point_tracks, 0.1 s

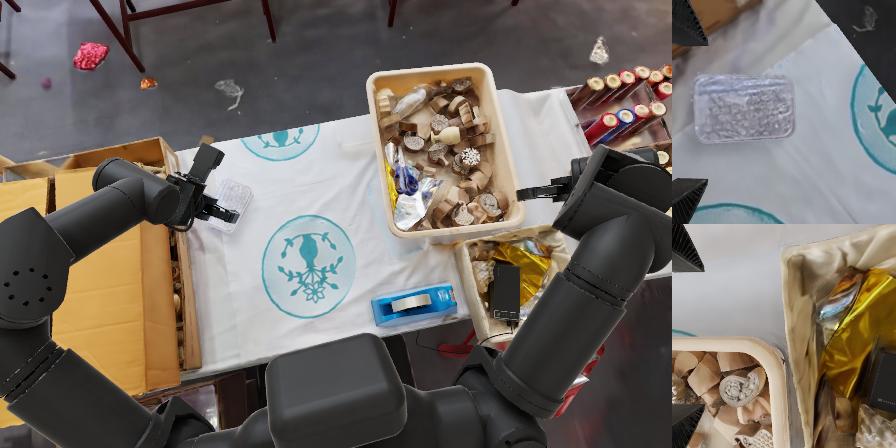R 489 -68 1047, -19 6 98, -98 6 -19, 108. L -297 -46 1035, 5 1 100, 90 44 -5, 108. Camera 1119, 0 -27 -96
0: (566.0, 190.2, 0.929)
1: (553.6, 195.5, 1.059)
2: (508.1, 198.1, 1.034)
10: (197.5, 202.6, 0.915)
11: (238.9, 216.8, 1.032)
12: (193.3, 194.3, 1.038)

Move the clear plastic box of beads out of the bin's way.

0: (566.0, 190.2, 0.929)
1: (553.5, 195.5, 1.059)
2: (508.2, 198.1, 1.034)
10: (197.9, 201.5, 0.920)
11: (239.0, 215.5, 1.037)
12: (193.5, 193.2, 1.043)
